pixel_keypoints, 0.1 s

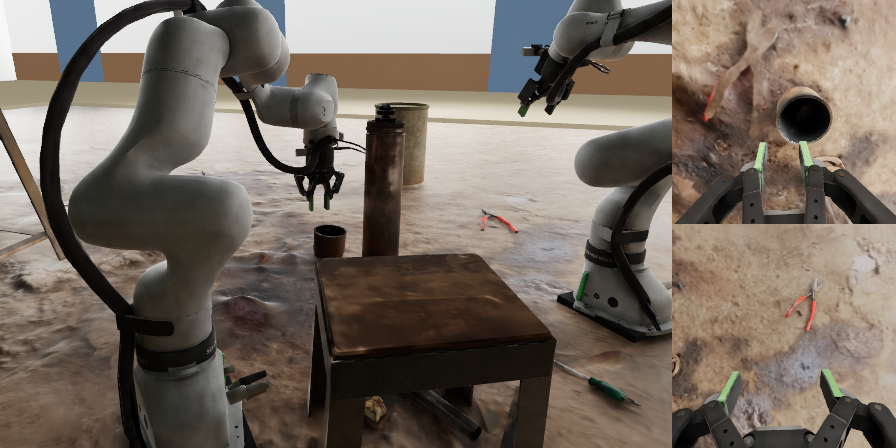R 537 -297 1391, -19 68 70, 91 -14 39, 91. L -47 -51 1406, -3 95 32, 94 -8 34, 41. Camera 555, 0 -95 -32

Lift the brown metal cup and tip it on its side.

L482420501490481503470484501
